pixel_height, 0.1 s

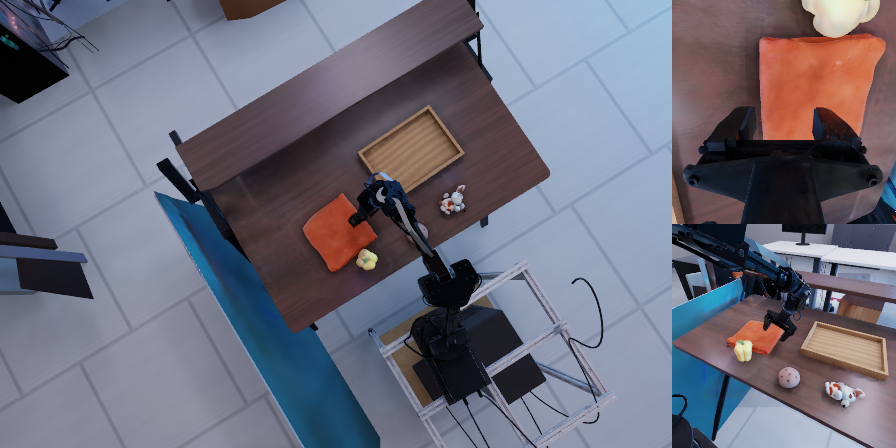R 63 1130 154, -32 91 -28, -71 -42 -56, 49. Camera 1171, 0 99 12, 100 0 0

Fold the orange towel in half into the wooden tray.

R363216041501500500500
